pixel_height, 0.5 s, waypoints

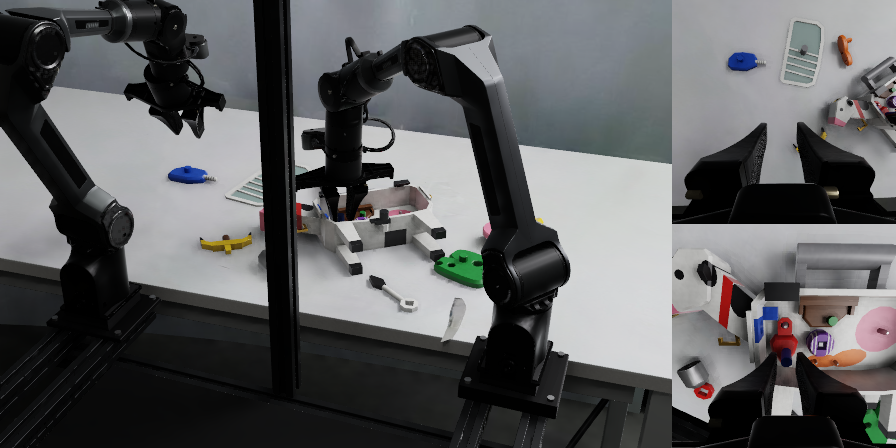R 6 684 1262, -3 100 9, 96 0 29, 20. L -240 553 1318, 16 89 43, 95 -1 -32, 31. Camera 740, 0 49 87, 100 0 0

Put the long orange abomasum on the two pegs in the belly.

R343166165520469527499 L276134139481477501501
